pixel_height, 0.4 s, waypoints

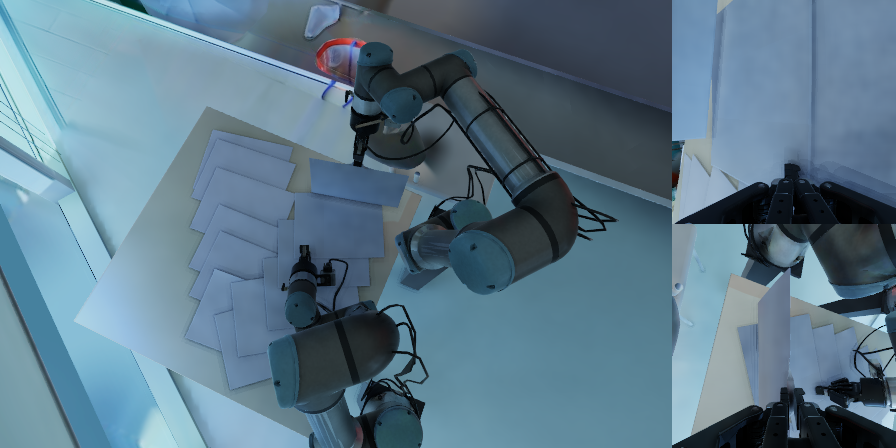R 58 1124 498, -9 91 -41, -18 -42 -89, 9. L -93 1356 297, -1 76 65, 1 65 -76, 0. Camera 1373, 0 96 27, 100 0 0

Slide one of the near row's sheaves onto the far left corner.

R358159267500500500491 L306253018499500500499
